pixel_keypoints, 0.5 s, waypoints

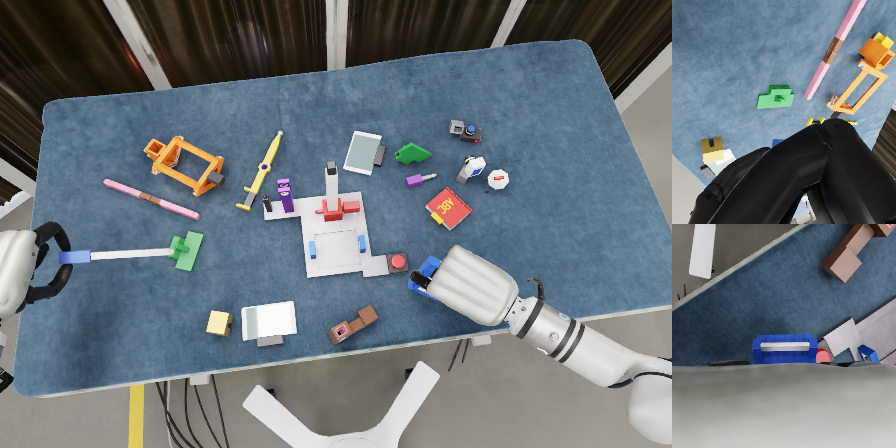R 162 94 684, -26 26 93, -89 -44 -12, 53, tips -21 90 118, -35 133 137, -30 86 77, -42 86 60, -61 81 54. L -376 47 604, 42 -5 91, -4 -100 -4, 16, tips 8 95 108, 32 111 138, 31 83 84, 45 84 67, 61 81 58. Camera 760, 0 -36 -93

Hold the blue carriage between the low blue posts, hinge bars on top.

R633512547582568499572551511t500500500i500499500 L138569500234539500235560499t500500500
